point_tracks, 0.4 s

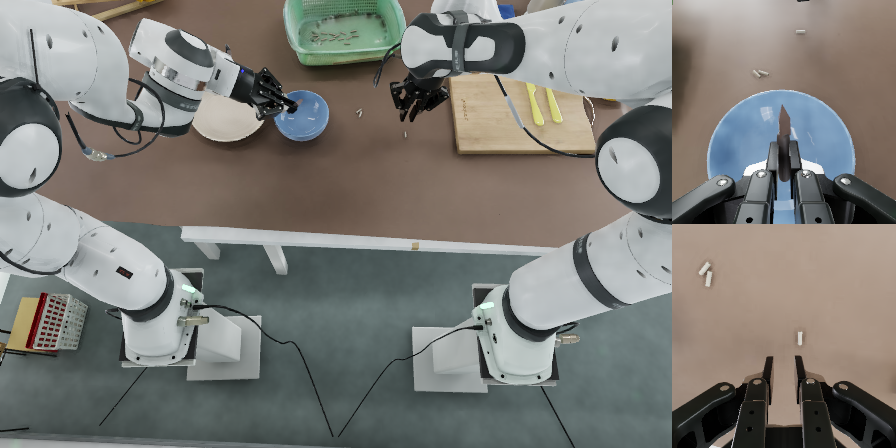R 166 -252 1009, -18 47 86, 98 2 20, 21. L -105 -271 1006, 76 21 61, 4 93 -37, 11. Camera 923, 0 -37 -93
0: (426.5, 76.0, 0.905)
1: (399.4, 114.9, 1.005)
2: (416.0, 116.2, 1.012)
10: (244.4, 85.7, 0.932)
11: (290.7, 112.2, 1.000)
12: (290.6, 101.2, 1.011)

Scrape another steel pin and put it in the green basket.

0: (428.7, 79.2, 0.902)
1: (401.9, 117.6, 1.003)
2: (418.4, 118.7, 1.011)
10: (244.3, 85.7, 0.932)
11: (290.6, 110.2, 1.002)
12: (290.6, 103.0, 1.010)
